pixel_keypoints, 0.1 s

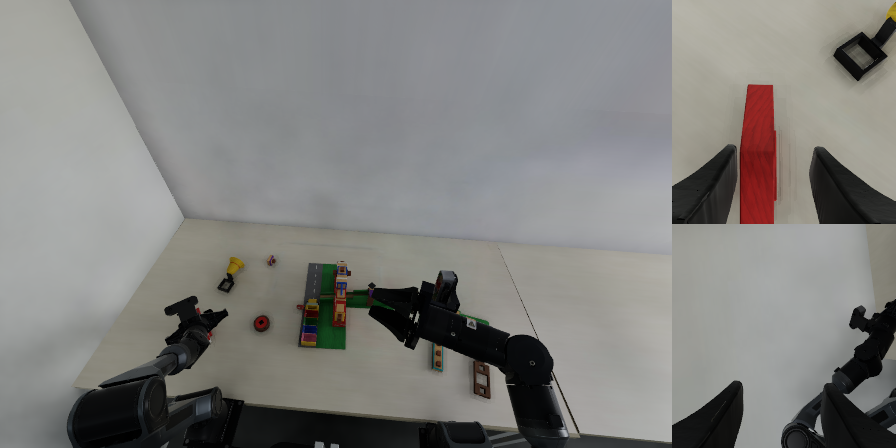R 77 143 482, -91 -25 33, 0 80 60, 44. L -417 293 822, -38 7 92, 85 -36 38, 42. Camera 906, 3 -69 -72

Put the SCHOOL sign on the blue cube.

R612656500544600496541635503 L359662495371637492353650495
